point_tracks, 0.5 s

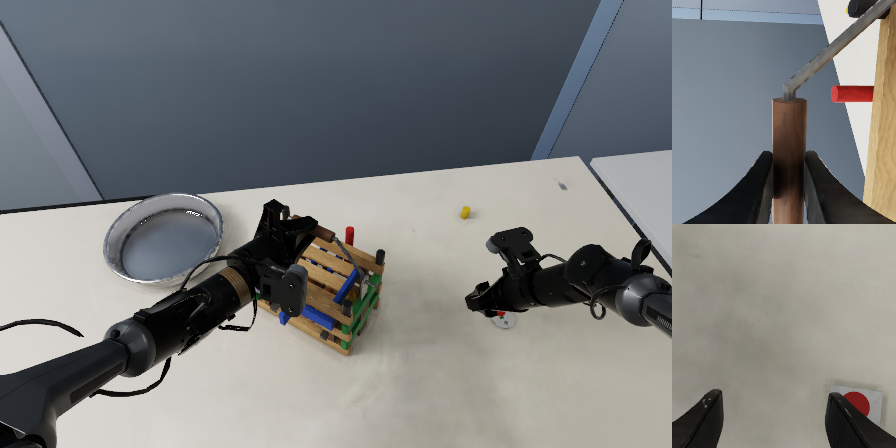R 260 128 767, -35 28 89, 90 -17 41, 56. L -43 9 667, 65 -43 63, -10 77 63, 18. Camera 746, 0 -65 -76
0: (537.2, 286.8, 0.660)
1: (468.1, 302.6, 0.751)
2: (501.0, 292.3, 0.782)
10: (246.3, 268.7, 0.592)
11: (307.0, 239.1, 0.679)
12: (308.6, 220.3, 0.655)

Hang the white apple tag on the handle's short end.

0: (549.9, 298.5, 0.668)
1: (488.1, 312.6, 0.771)
2: (524.1, 301.6, 0.790)
10: (246.3, 268.7, 0.592)
11: (307.3, 235.7, 0.674)
12: (308.3, 223.9, 0.659)
